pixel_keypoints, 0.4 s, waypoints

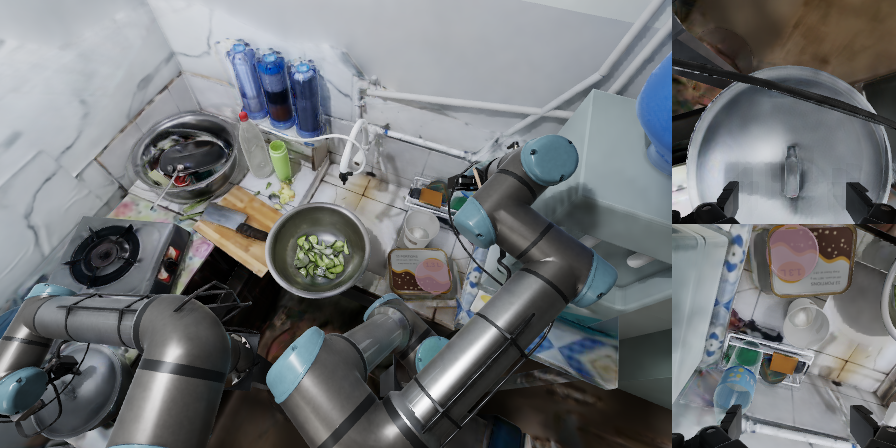R 331 -86 795, 4 3 100, -100 -6 4, 88. L -680 405 814, 1 49 87, -63 68 -37, 87. Camera 1077, -1 -49 -87

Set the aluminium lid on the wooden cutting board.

L190740505209772504250718504
